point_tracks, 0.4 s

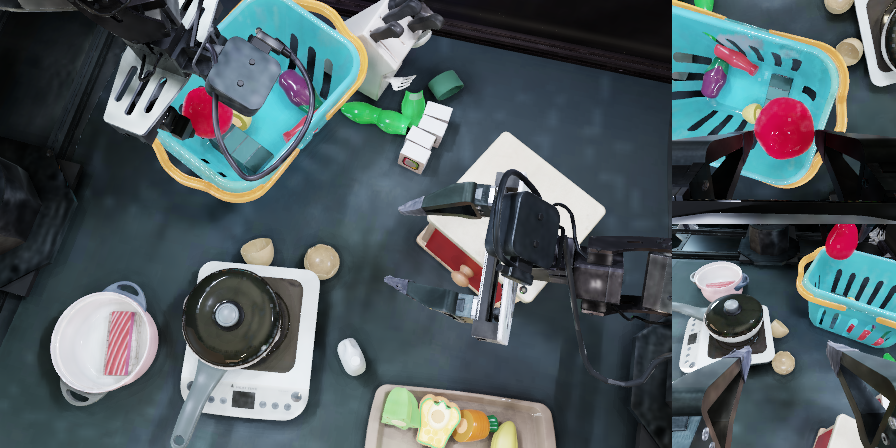R 64 20 519, -90 -11 43, 22 -95 23, 62. L -143 -124 572, 12 23 96, -39 90 -17, 51. Camera 706, 0 -28 -96
0: (536.9, 262.6, 0.468)
1: (395.2, 287.2, 0.510)
2: (411.9, 204.6, 0.528)
10: (148.0, 41.9, 0.457)
11: (185.1, 135.0, 0.566)
12: (214.4, 76.5, 0.578)

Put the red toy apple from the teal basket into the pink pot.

0: (536.9, 262.6, 0.468)
1: (395.3, 287.2, 0.510)
2: (412.0, 204.7, 0.529)
10: (109.8, 93.9, 0.445)
11: (160.1, 161.9, 0.558)
12: (176.7, 138.4, 0.563)
